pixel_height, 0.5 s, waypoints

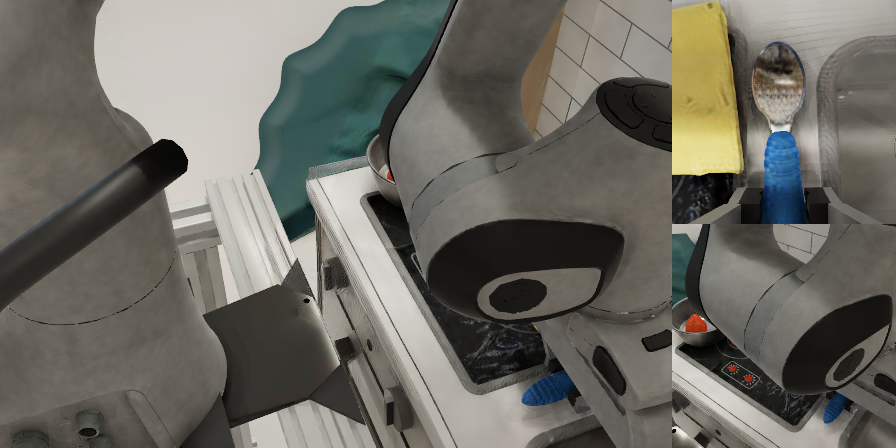R 198 495 319, 8 100 4, 32 2 -95, 22. Camera 521, 0 70 72, 100 0 0

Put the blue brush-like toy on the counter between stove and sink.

R575385018500498498489
